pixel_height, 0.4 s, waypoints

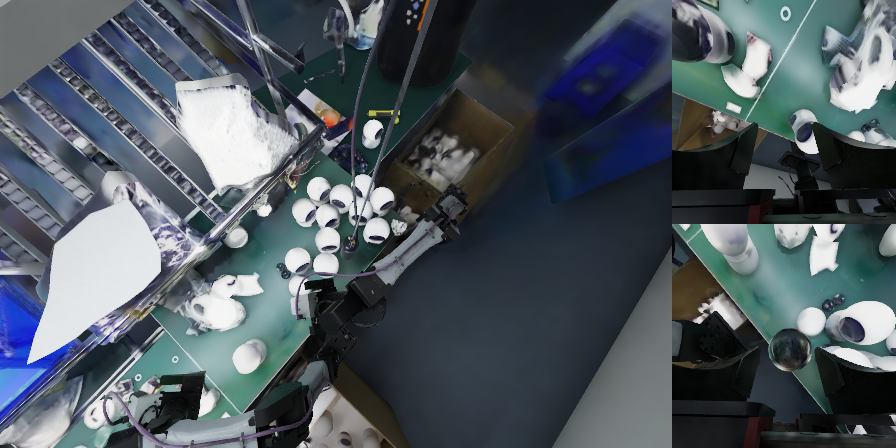R -57 845 -52, -72 69 -13, -15 2 99, 86. L -383 833 -279, -33 93 13, 12 -10 99, 86. Camera 1114, 0 97 23, 100 0 0

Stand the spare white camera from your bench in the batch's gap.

R325302275506508498501 L212381288495514508501
